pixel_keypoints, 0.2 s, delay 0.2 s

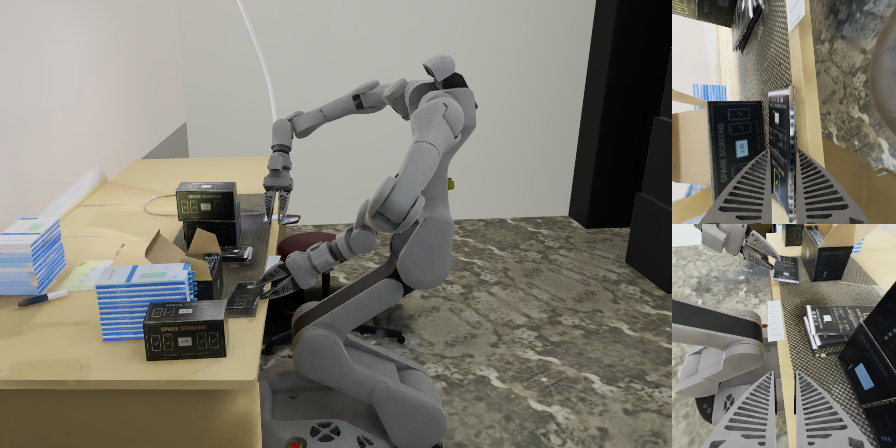R -207 -14 2194, -6 94 -34, -100 -3 8, 24. L -209 184 1811, -85 45 27, 52 82 24, 29. Base. Camera 823, 0 -94 -34

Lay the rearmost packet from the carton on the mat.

R442445500448494500432494500 L464556495438602497425579498 B500500500
